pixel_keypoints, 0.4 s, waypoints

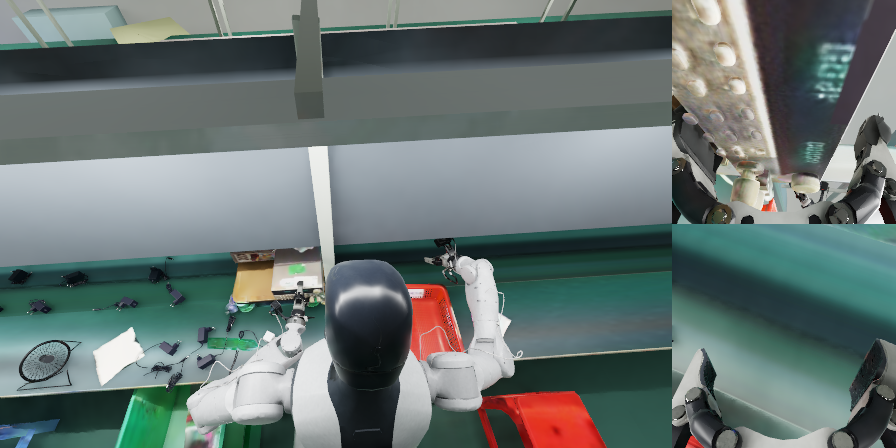R 474 143 1272, -34 -19 92, 90 -34 26, 120. L -150 288 1187, 7 -73 69, -2 -69 -73, 117. Camera 1258, -3 -62 -79

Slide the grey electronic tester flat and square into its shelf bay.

L462635493465585499468607490
